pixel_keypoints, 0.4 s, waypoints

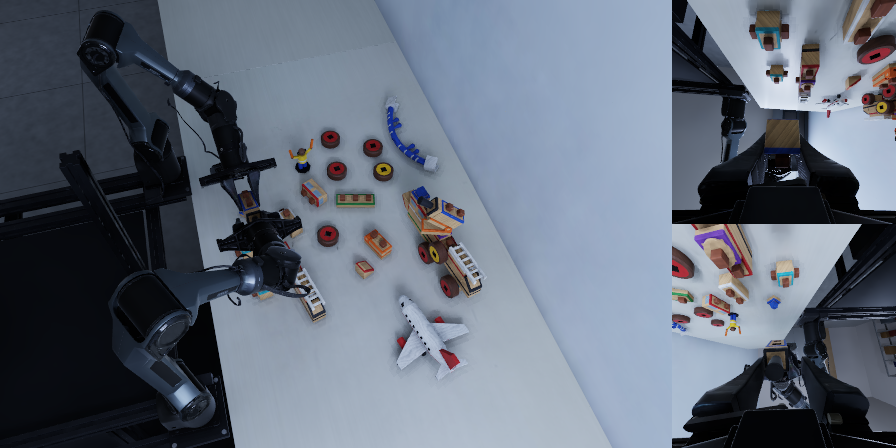R -170 -6 1133, -36 -37 86, -92 27 -27, 48. L -186 -44 1180, 31 95 -7, 93 -29 23, 31. Camera 1129, 0 -56 -83

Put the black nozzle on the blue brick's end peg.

R435541468439495472404514473 L397389499422465497404473499
